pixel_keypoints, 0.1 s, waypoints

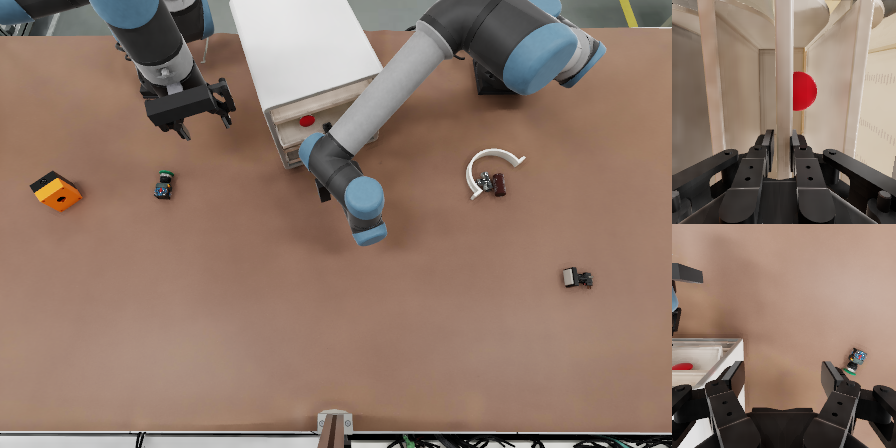R -245 -182 682, 2 33 94, -94 32 -10, 68. L -18 -230 911, -34 -89 31, -5 -31 -95, 14. Camera 938, -2 -34 -94

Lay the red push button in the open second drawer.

R344290500392346500349365500 L506413505490350512491357498
